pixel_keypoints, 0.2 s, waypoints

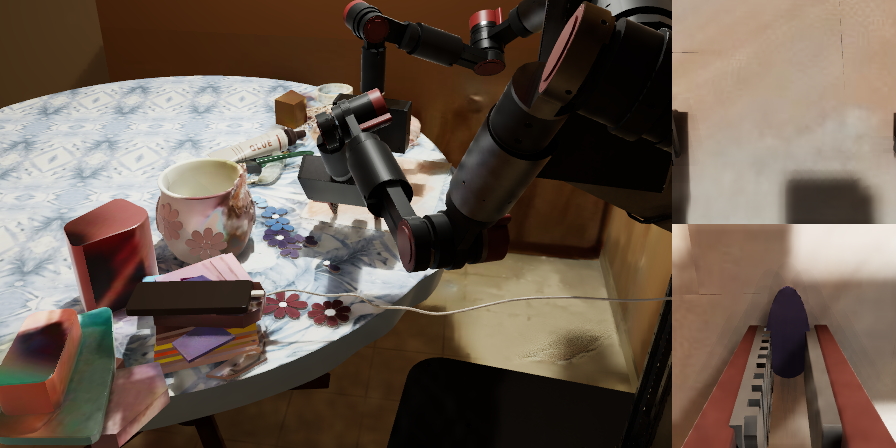R 66 -91 1377, 0 85 53, -96 -15 24, 10. L 35 -26 1271, 16 37 92, 96 14 -23, 70. Camera 666, -1 -85 -53

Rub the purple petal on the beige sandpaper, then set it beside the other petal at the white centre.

R533351492537437492527435490 L509436501544485500495475500
